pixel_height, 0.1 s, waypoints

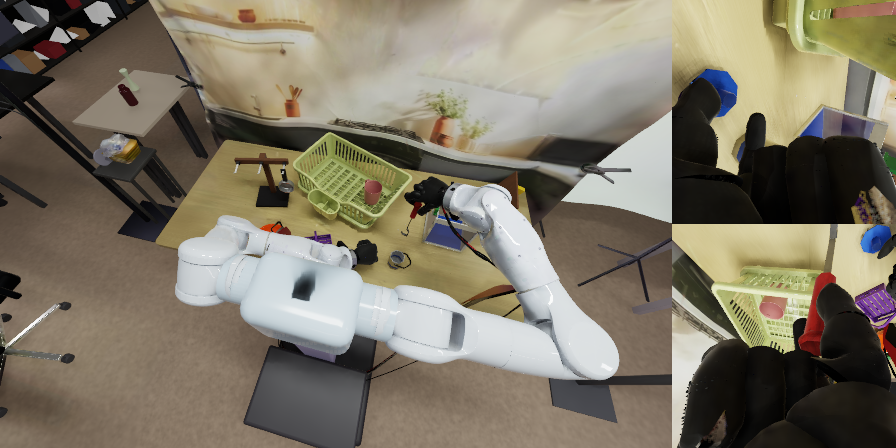R 254 704 484, -36 93 -11, 28 0 -96, 15, tips 19 -127 204, 13 -160 187, -4 -126 111, 10 -126 101, 20 -115 89. L 105 951 448, -7 93 36, 96 -3 26, 36, tips 5 133 199, 13 175 191, -1 135 104, 16 126 89, 28 121 85. Camera 1042, 0 86 52, 100 0 0

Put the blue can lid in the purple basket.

R415208337500500500485t500499500i500500500m500500500 L367256080498500501499t500500500i500500500
